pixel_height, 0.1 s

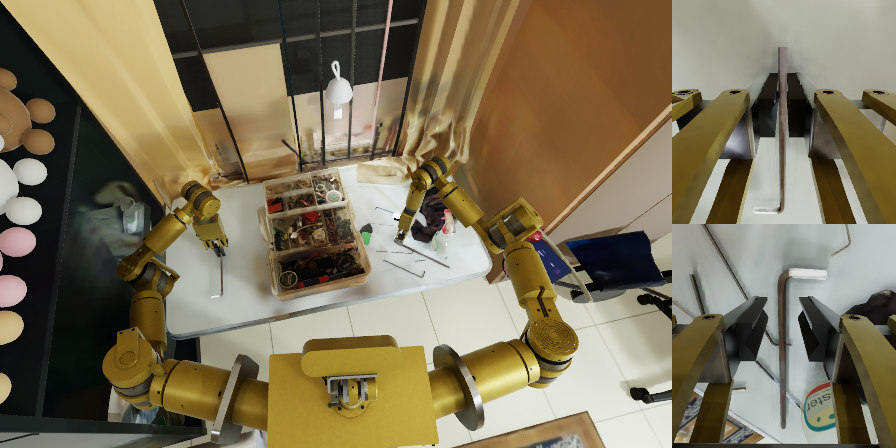R 249 1270 652, 1 100 0, 50 0 87, 26. L -429 1294 605, -3 100 -6, 98 4 17, 7. Camera 1322, 0 87 49, 100 0 0

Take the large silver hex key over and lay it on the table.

R403239050500500500501 L221252028500500500493
